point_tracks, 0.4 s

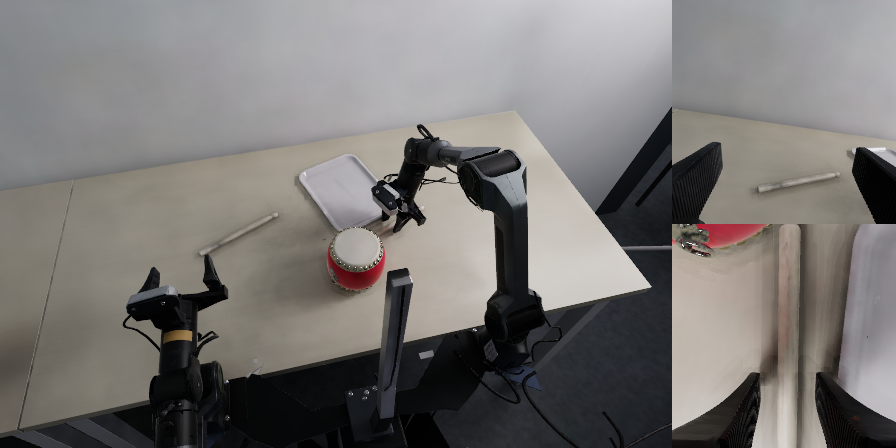R 146 -5 1121, -21 74 64, -58 -62 53, 38. L -285 85 789, -19 -77 61, 97 -24 1, 94. Camera 895, 0 -63 -78
0: (406.0, 185.7, 1.044)
1: (399.0, 229.0, 1.106)
2: (384.6, 215.2, 1.136)
10: (179.7, 329.7, 0.715)
11: (211.8, 262.8, 0.790)
12: (151.6, 277.5, 0.788)

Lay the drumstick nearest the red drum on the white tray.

0: (406.4, 188.0, 1.048)
1: (399.6, 231.1, 1.109)
2: (385.3, 217.3, 1.140)
10: (179.7, 329.7, 0.715)
11: (211.9, 262.8, 0.790)
12: (151.6, 277.4, 0.788)
